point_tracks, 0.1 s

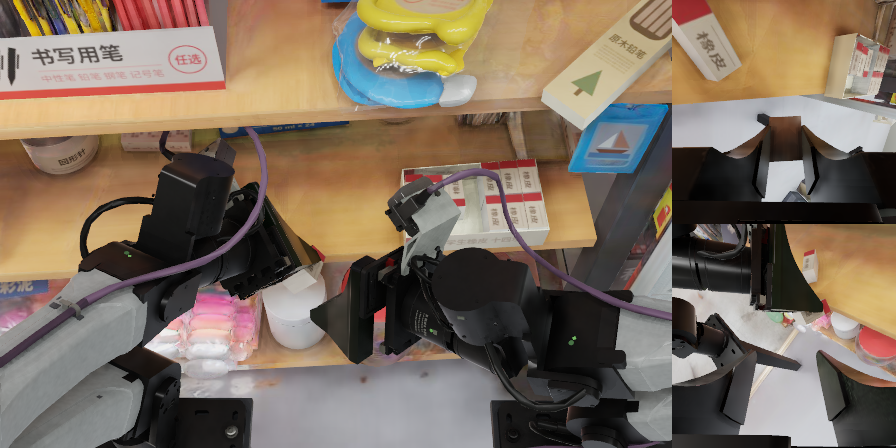R 10 74 828, -74 -31 60, 67 -33 66, 66. L -43 39 920, 50 -16 85, 74 -43 -52, 31. Camera 853, -3 -51 -86
0: (444.9, 347.7, 0.756)
1: (315.8, 316.3, 0.799)
2: (373.9, 282.5, 0.856)
10: (230.4, 284.3, 0.818)
11: (313.9, 250.1, 0.906)
12: (280.6, 269.2, 0.933)

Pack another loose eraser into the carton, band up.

0: (441.7, 347.9, 0.752)
1: (310.7, 317.9, 0.792)
2: (368.3, 283.3, 0.851)
10: (207.6, 292.8, 0.801)
11: (317.9, 276.6, 0.862)
12: (297.9, 294.4, 0.890)
